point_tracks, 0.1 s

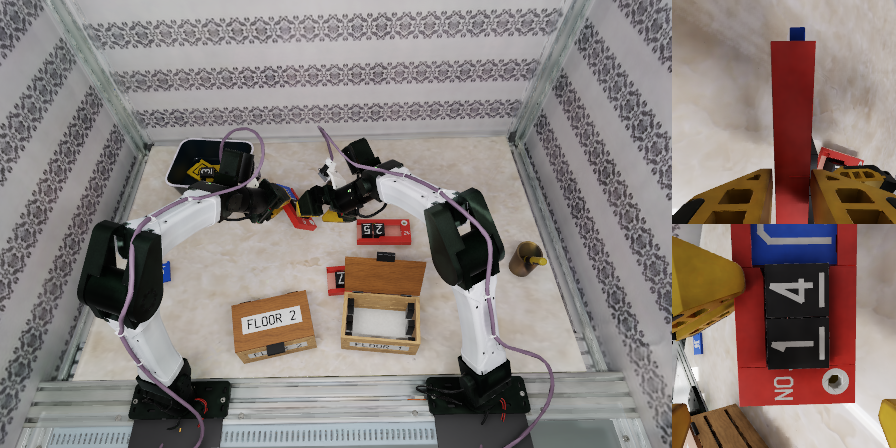R -53 -20 961, -78 37 51, 58 10 81, 90. L -130 -50 981, 51 2 86, 65 -66 -38, 16. Camera 893, -3 -56 -83
0: (354.3, 195.0, 0.899)
1: (298.7, 212.4, 0.916)
2: (327.7, 218.1, 1.005)
10: (247.8, 200.3, 0.878)
11: (286.8, 198.6, 0.974)
12: (277.9, 208.6, 0.988)

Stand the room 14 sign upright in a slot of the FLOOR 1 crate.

0: (348.8, 197.3, 0.917)
1: (293.9, 213.3, 0.932)
2: (322.5, 218.8, 1.022)
10: (247.8, 200.4, 0.878)
11: (285.5, 200.1, 0.976)
12: (279.2, 207.2, 0.986)
